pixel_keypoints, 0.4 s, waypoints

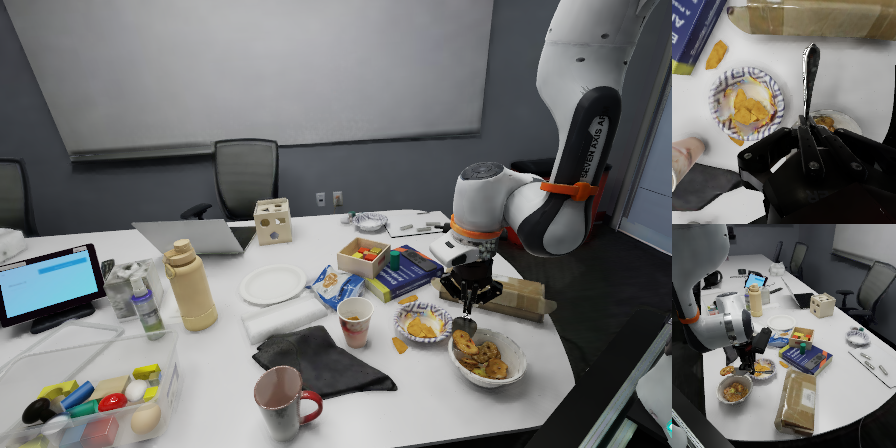R 307 193 760, 14 84 53, 88 13 -45, 7. Camera 630, -7 -90 -42

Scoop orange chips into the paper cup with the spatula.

R624552519617610514626613517
